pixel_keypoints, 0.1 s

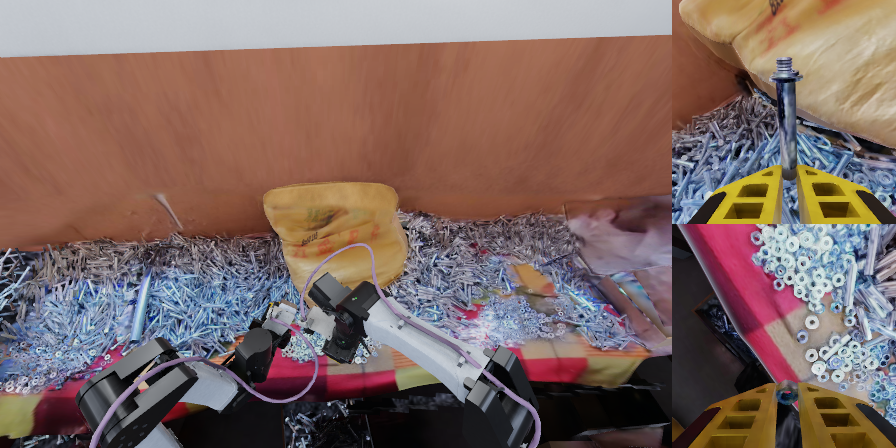R 6 289 752, -17 62 76, 43 -65 62, 12. L -147 217 847, 16 -57 81, 89 43 13, 7. Camera 1189, 1 -69 -73

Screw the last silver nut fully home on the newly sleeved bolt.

R521633484504667494506654484 L436698481458639480451634482
